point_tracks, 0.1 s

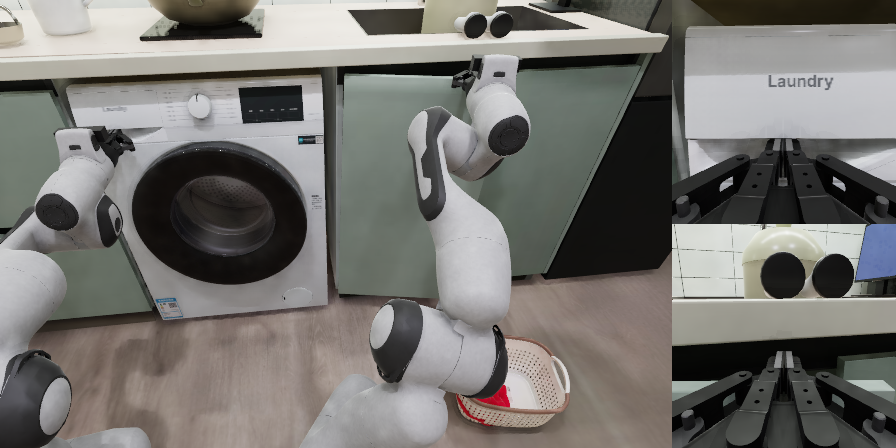R 329 -360 909, 10 -64 76, 100 6 -7, 2. L -540 -220 937, -13 -62 78, 99 -8 10, 2. Camera 1157, 0 -78 -62
0: (484.9, 91.5, 0.817)
1: (470.2, 72.3, 0.910)
2: (479.4, 72.6, 0.908)
10: (98.1, 157.8, 0.844)
11: (120.1, 134.0, 0.938)
12: (110.6, 134.5, 0.936)

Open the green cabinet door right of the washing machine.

0: (485.0, 91.5, 0.817)
1: (470.3, 72.3, 0.910)
2: (479.4, 72.7, 0.908)
10: (98.0, 157.8, 0.844)
11: (120.0, 134.0, 0.938)
12: (110.6, 134.4, 0.936)
